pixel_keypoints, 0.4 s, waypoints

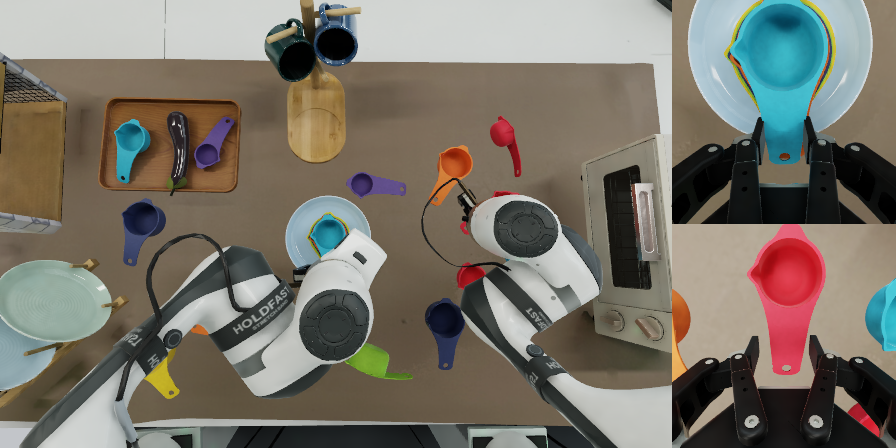R 306 -8 740, 23 -5 97, 56 82 -9, 54. L -8 84 673, -2 -4 100, 100 -8 1, 34. Camera 753, 0 -11 -99

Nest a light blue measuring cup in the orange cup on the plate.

R651502499631478499649516499 L497581500502563500492564500
